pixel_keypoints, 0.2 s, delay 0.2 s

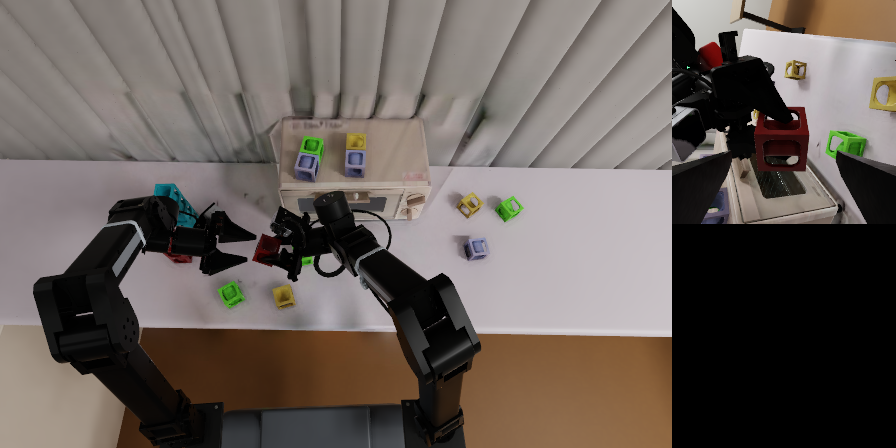R -145 59 819, -92 19 35, -12 72 -68, 45. L -191 53 802, 92 14 38, -38 60 70, 84. Camera 960, 0 -41 -91

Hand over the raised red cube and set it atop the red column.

R483526500436529492431553509 L364528510417558513428515508
